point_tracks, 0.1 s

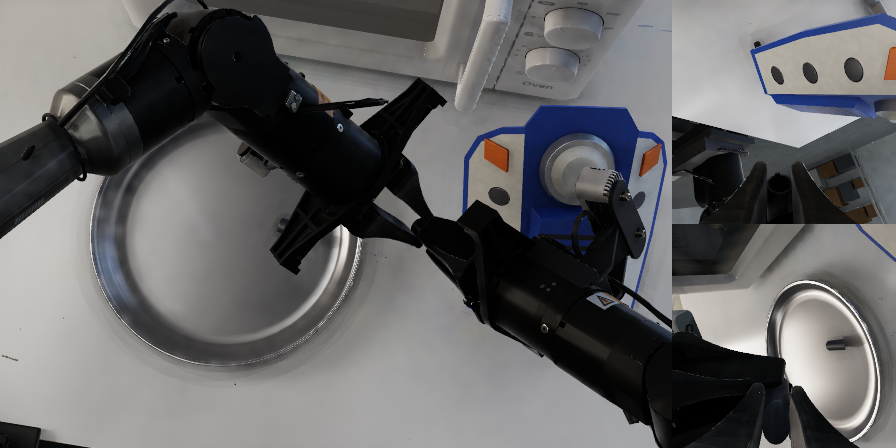R 81 13 718, -61 -41 68, 40 58 71, 13. L 58 -3 732, 63 46 63, 65 -75 -11, 12. Camera 893, 0 -22 -98
0: (569.3, 318.9, 0.637)
1: (437.3, 228.7, 0.706)
2: (451.4, 254.0, 0.730)
10: (309.9, 139.6, 0.657)
11: (426.2, 204.5, 0.730)
12: (398.0, 236.4, 0.734)

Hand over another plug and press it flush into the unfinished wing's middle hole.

0: (569.3, 318.9, 0.637)
1: (438.5, 230.9, 0.708)
2: (450.3, 252.0, 0.728)
10: (309.7, 139.7, 0.656)
11: (435.6, 193.9, 0.729)
12: (388.5, 247.0, 0.735)
